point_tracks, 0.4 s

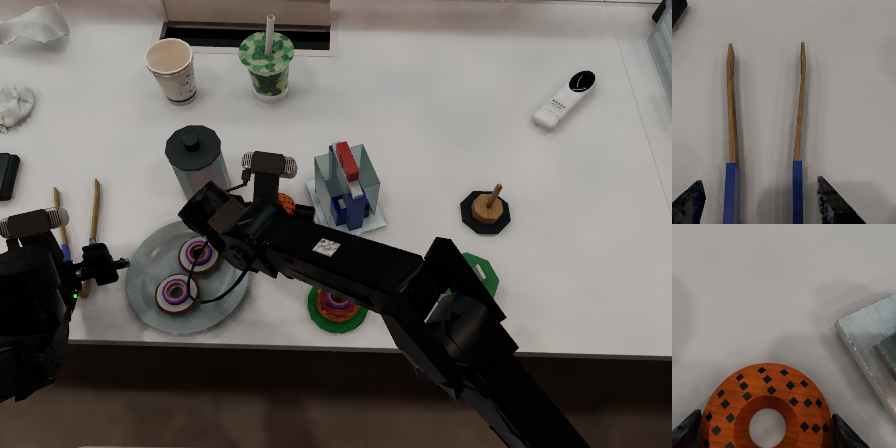R -96 -21 831, 10 -28 96, 99 15 -6, 63. L -380 40 762, -23 -45 86, 96 -23 14, 57. Camera 737, 2 -47 -88
0: (256.6, 233.5, 0.716)
1: (249.1, 206.9, 0.833)
2: (301.2, 214.8, 0.829)
10: (52.5, 299.6, 0.658)
11: (99.4, 245.6, 0.767)
12: (44.2, 258.1, 0.757)

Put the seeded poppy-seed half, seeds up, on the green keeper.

0: (258.2, 229.1, 0.687)
1: (251.7, 202.4, 0.804)
2: (303.2, 210.1, 0.800)
10: (52.4, 299.2, 0.658)
11: (99.2, 245.2, 0.767)
12: (44.2, 257.7, 0.757)
